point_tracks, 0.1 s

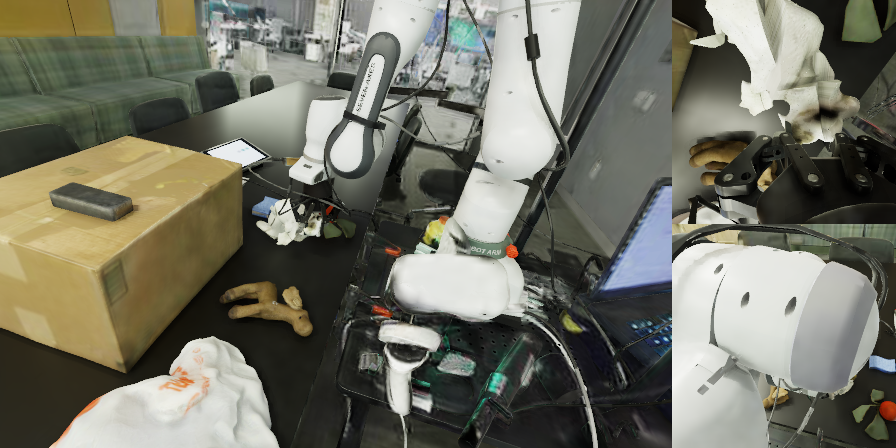R -61 16 880, -14 83 53, 96 -1 27, 40. Camera 629, 14 -84 -53
0: (318.2, 190.4, 0.817)
1: (302.3, 230.1, 0.872)
2: (324.2, 229.7, 0.889)

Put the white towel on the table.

0: (320.4, 205.8, 0.830)
1: (311.5, 243.7, 0.891)
2: (319.1, 243.5, 0.897)
